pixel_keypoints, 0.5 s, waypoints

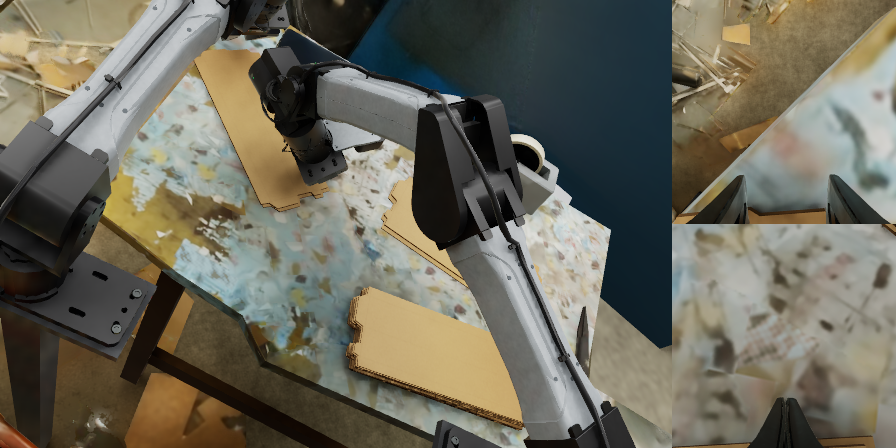R -16 -94 948, 19 23 96, 36 89 -28, 2. L -165 -317 991, -50 19 85, 84 -15 52, 40. Camera 726, 39 -47 -79

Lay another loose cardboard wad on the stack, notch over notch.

R478364468490409470494423470 L430161500416216499385215501
